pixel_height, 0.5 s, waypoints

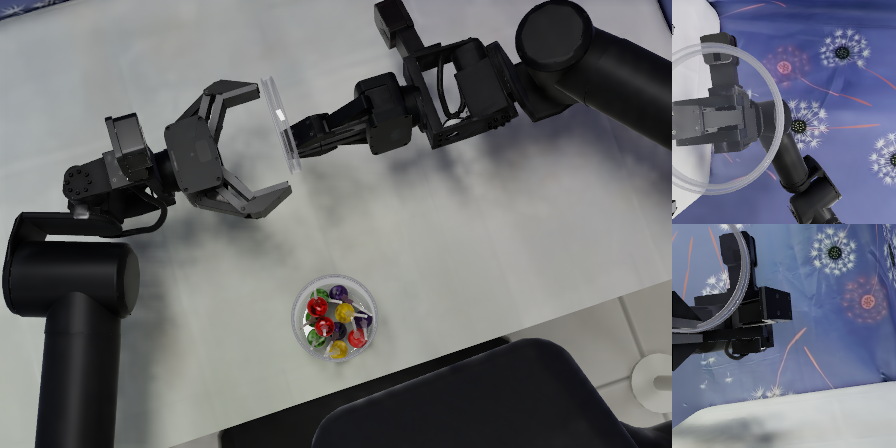R -42 918 243, -95 0 -31, 6 98 -16, 4. L -52 901 248, 95 0 31, 31 -9 -95, 107. Camera 1106, 0 99 17, 100 0 0

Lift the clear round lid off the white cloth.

R295141191500500501496 L298132215486501496500
